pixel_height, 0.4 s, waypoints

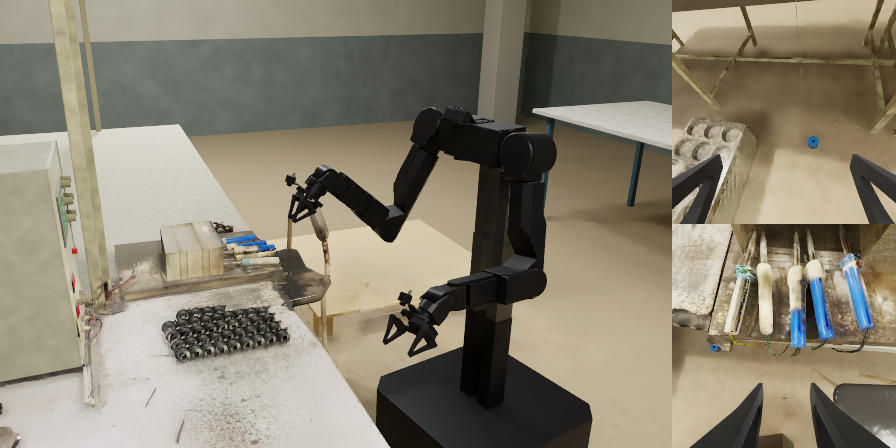R -136 671 1900, -61 74 -28, -42 0 91, 36. L 162 853 1418, -67 51 -54, -55 14 82, 99. Base. Camera 805, 0 34 94, 100 0 0

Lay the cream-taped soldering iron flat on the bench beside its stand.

R294217134500500500501 B520501508
